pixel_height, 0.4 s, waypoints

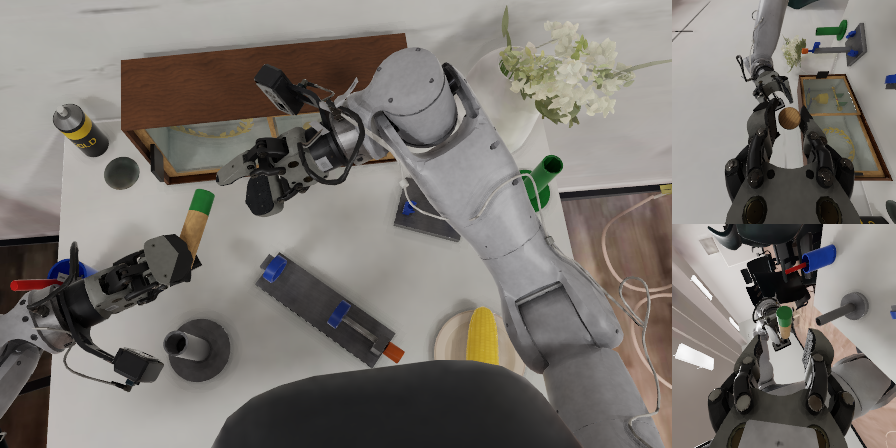R -123 654 239, -89 36 -29, 40 91 -11, 59. L -185 676 155, 90 0 43, 0 100 0, 27. Camera 975, 0 96 28, 100 0 0

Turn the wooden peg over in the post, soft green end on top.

R202206298500500500501 L186259299500500500473
